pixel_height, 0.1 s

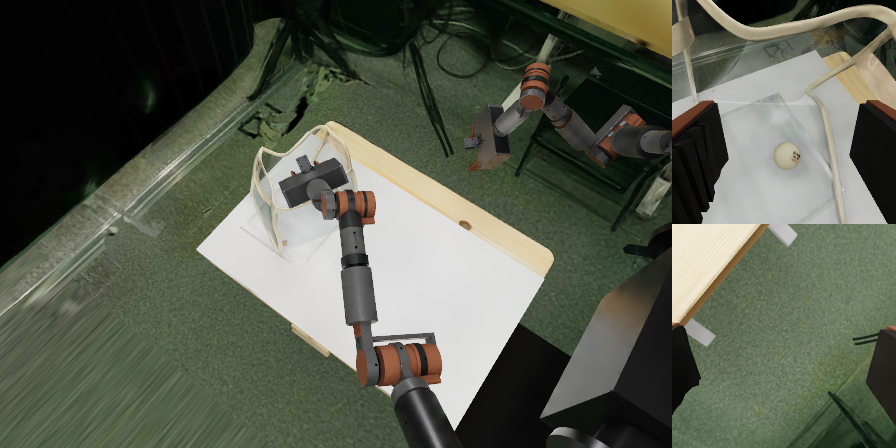R 382 1162 844, -24 96 15, -4 -17 99, 72. L -73 1033 700, -21 66 72, 91 -14 39, 53. Camera 1252, 0 88 47, 100 0 0

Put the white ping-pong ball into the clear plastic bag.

R473155089500500500500 L306172220500500500499
